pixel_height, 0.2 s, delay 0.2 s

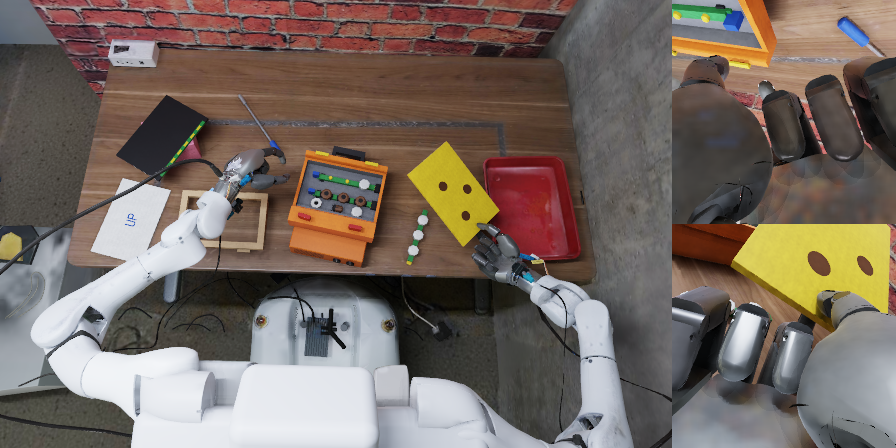R 379 1164 392, -56 -15 82, 30 -95 3, 5, tips -13 -149 241, -13 -160 241, -3 -137 150, 18 -140 143, 34 -152 127. L -123 1133 531, 67 73 14, -30 9 95, 33, tips -47 145 238, -45 185 237, -19 146 142, 0 150 132, 19 159 122. Camera 1306, 1 95 32, 100 -1 0

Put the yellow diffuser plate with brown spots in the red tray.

R500230151490515492495t500500500i500500500 L290171173505515510503t500500500i500500500
